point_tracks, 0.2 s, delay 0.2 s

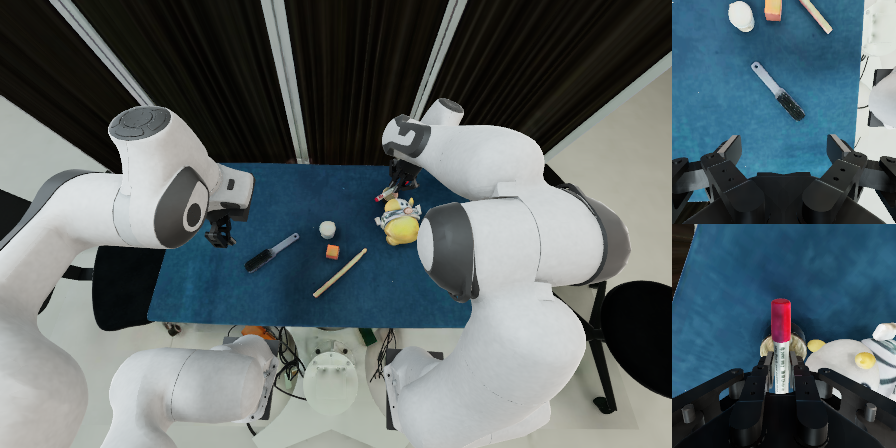R 209 -132 912, -23 49 84, 55 78 -30, 15. L -240 -1 616, -1 38 93, -6 92 -38, 85. Camera 879, 0 -37 -93
0: (411.2, 163.2, 0.811)
1: (392.0, 183.0, 0.917)
2: (398.1, 190.2, 0.907)
10: (213.7, 200.2, 0.505)
11: (230.5, 244.4, 0.596)
12: (239.7, 203.8, 0.636)

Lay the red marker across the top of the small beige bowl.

0: (412.1, 165.2, 0.824)
1: (394.4, 185.8, 0.928)
2: (397.8, 190.0, 0.922)
